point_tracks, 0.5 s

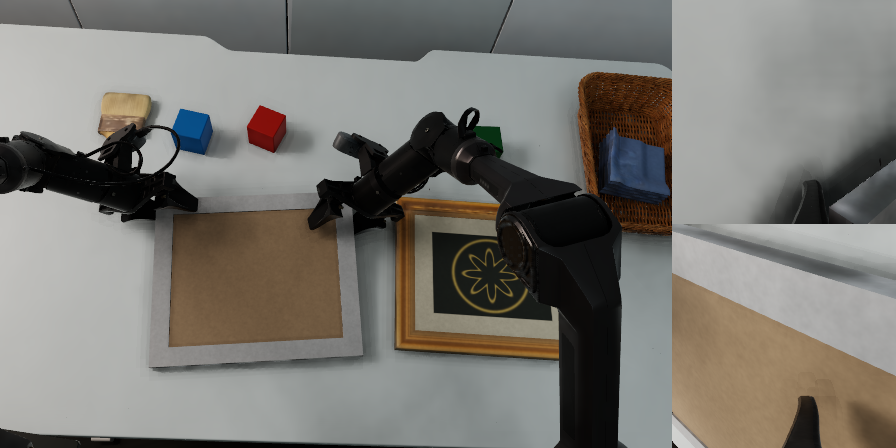R -7 1 901, -66 51 56, 72 21 66, 63. L -248 -25 898, 63 26 73, 78 -21 -60, 62. Camera 852, 6 -42 -91
0: (385.9, 182.7, 0.834)
1: (311.2, 219.1, 0.874)
2: (350.3, 230.2, 0.929)
10: (104.2, 183.3, 0.810)
11: (192.5, 201.4, 0.873)
12: (160.0, 213.4, 0.922)

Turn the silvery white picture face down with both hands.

0: (399.3, 182.4, 0.835)
1: (325.3, 219.9, 0.877)
2: (364.0, 229.0, 0.932)
10: (91.7, 191.7, 0.805)
11: (181.6, 216.2, 0.858)
12: (151.5, 226.6, 0.911)
